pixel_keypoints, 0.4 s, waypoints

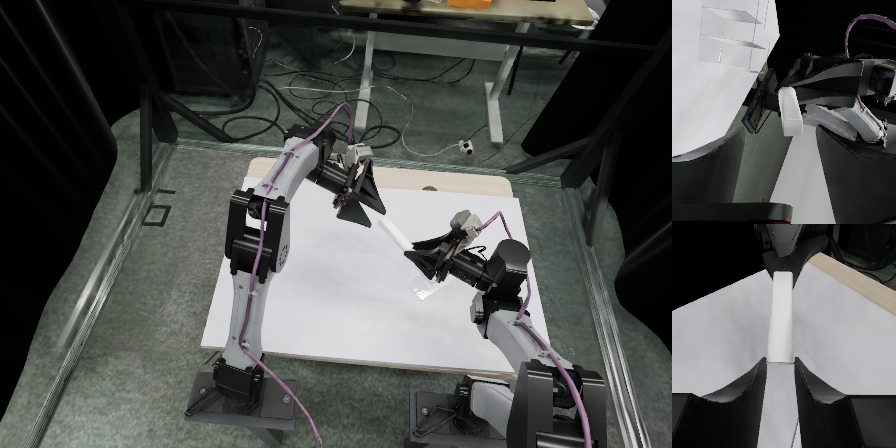R 163 54 852, -80 -47 36, 59 -58 56, 25. L 83 -20 874, 88 44 17, 37 -41 -83, 64. Camera 911, 2 -56 -83

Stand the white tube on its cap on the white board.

R628582500573545505579531496 L499461485558486487539512486
